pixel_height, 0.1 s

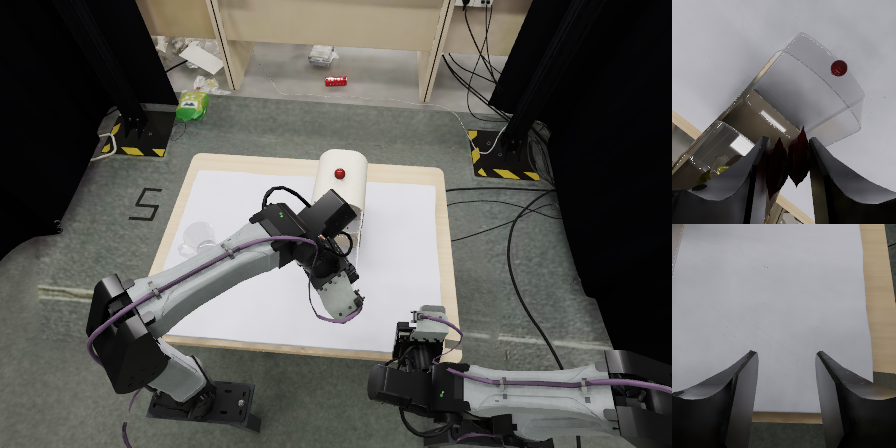R 168 790 240, 5 37 93, 100 -1 -5, 40. L 0 701 339, 40 92 4, -79 37 -49, 27. Camera 880, 1 84 54, 100 -1 0

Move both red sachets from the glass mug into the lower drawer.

R412328090500500500501 L335266149485505494482
